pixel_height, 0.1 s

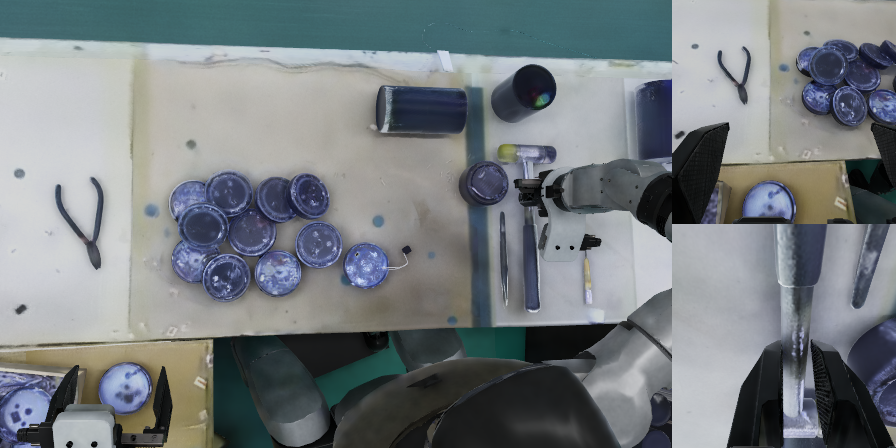R 423 842 119, -1 100 6, -100 -1 0, 14. L -111 682 -96, 6 59 81, 100 -7 -3, 82. Camera 863, 16 98 9, 99 -16 0

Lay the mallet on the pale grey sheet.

R531197019501502500486 L119375181
